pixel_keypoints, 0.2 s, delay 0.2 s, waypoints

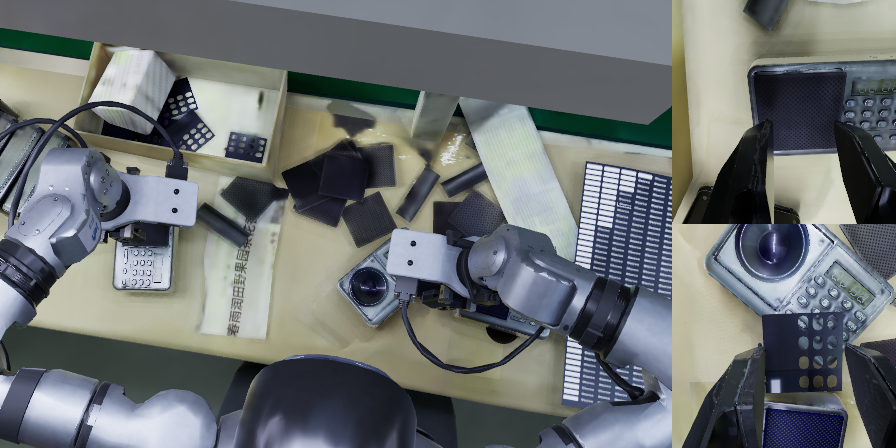R 107 60 879, -35 15 93, 17 -96 22, 43. L -224 -5 892, 11 21 97, -5 98 -20, 34. Camera 935, 0 -18 -98

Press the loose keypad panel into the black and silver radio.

R674571499613620500619552498 L267459513306533511311460511
